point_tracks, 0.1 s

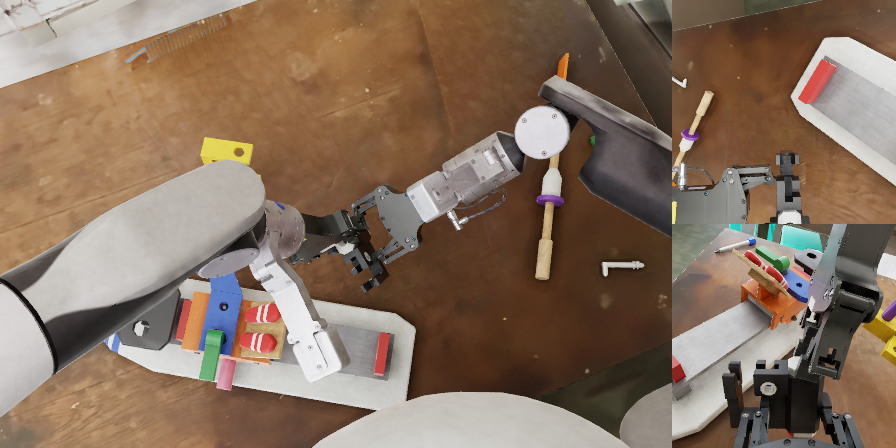R 34 17 899, -80 48 36, -50 -87 4, 46. L 4 21 855, 45 10 89, -81 48 35, 21. Camera 979, 0 -28 -96
0: (444.0, 190.9, 0.855)
1: (376.1, 260.1, 0.897)
2: (350.2, 215.3, 0.900)
10: (289.6, 232.9, 0.748)
11: (326.0, 249.6, 0.862)
12: (353.7, 233.6, 0.848)

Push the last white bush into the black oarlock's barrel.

0: (443.5, 190.7, 0.854)
1: (366.4, 244.6, 0.896)
2: (358.3, 230.6, 0.897)
10: (289.5, 232.9, 0.748)
11: (333.1, 245.5, 0.858)
12: (346.4, 237.8, 0.851)
